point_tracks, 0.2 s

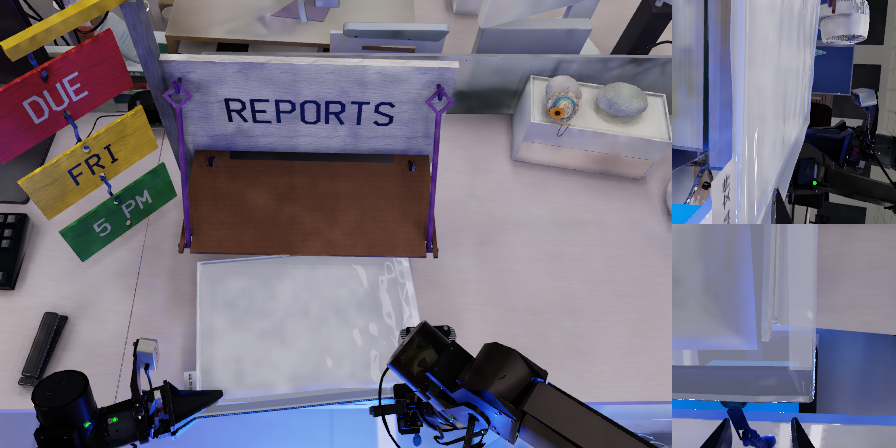R 116 252 771, -13 36 92, 99 -4 15, 28. L -166 237 773, 92 -19 35, 20 -54 -82, 10. Camera 899, 3 -50 -87
0: (448.6, 403.4, 0.660)
1: (404.1, 411.3, 0.767)
2: (438.1, 408.3, 0.775)
10: (121.5, 425.8, 0.731)
11: (214.5, 395.4, 0.761)
12: (213.9, 401.6, 0.785)

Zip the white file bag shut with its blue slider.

0: (465.2, 402.2, 0.664)
1: (422.4, 409.3, 0.773)
2: (456.9, 405.7, 0.778)
10: (121.5, 425.8, 0.731)
11: (214.4, 396.5, 0.764)
12: (214.0, 400.7, 0.781)
